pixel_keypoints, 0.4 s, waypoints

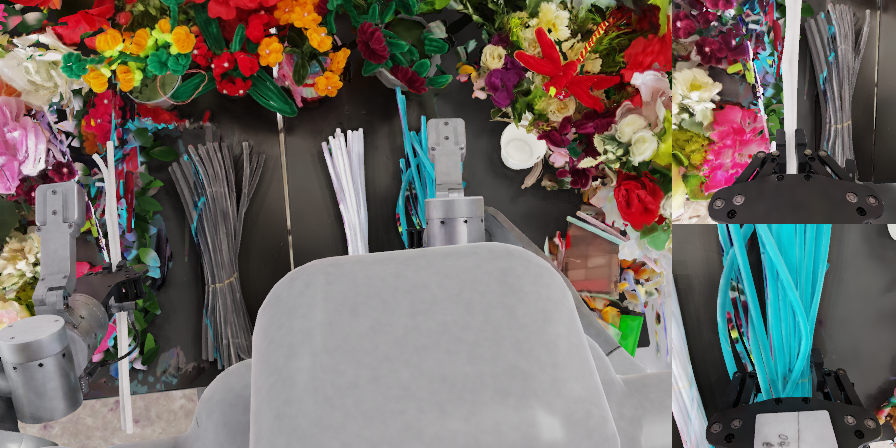R 130 16 1306, 4 -1 100, 100 -4 -4, 38. L -241 52 1164, 5 -30 95, 99 -13 -9, 7. Camera 1329, 0 -20 -98

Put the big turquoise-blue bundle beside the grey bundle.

R611534470596530472613529474 L251634500290570500272574500
